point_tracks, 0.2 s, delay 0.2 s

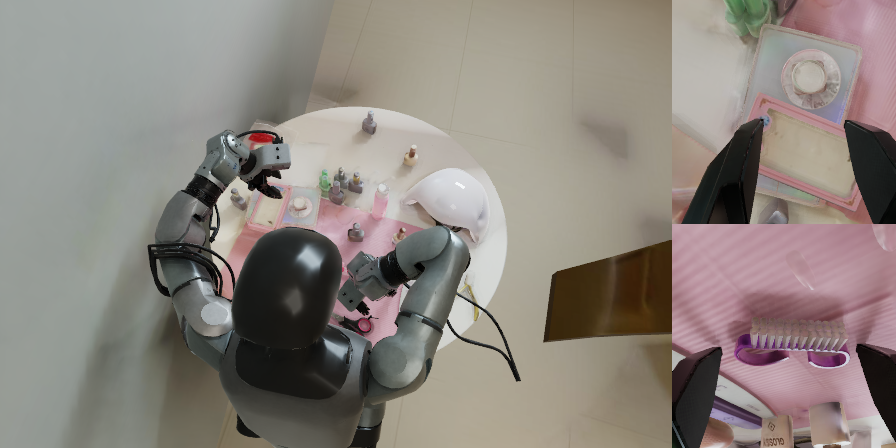R 99 121 928, 26 23 94, -65 -68 35, 75. L -129 -84 918, 49 35 80, 9 89 -45, 46. Camera 897, 0 -45 -90
0: (370.0, 271.4, 0.815)
1: (394.6, 293.4, 0.911)
2: (365.6, 262.8, 0.944)
10: (242.2, 160.6, 0.822)
11: (278.6, 199.0, 0.903)
12: (277.7, 173.7, 0.933)

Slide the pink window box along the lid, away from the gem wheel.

0: (377.7, 264.0, 0.784)
1: (400.3, 290.0, 0.879)
2: (370.5, 257.7, 0.913)
10: (242.1, 160.4, 0.822)
11: (278.5, 198.9, 0.903)
12: (277.7, 173.6, 0.933)
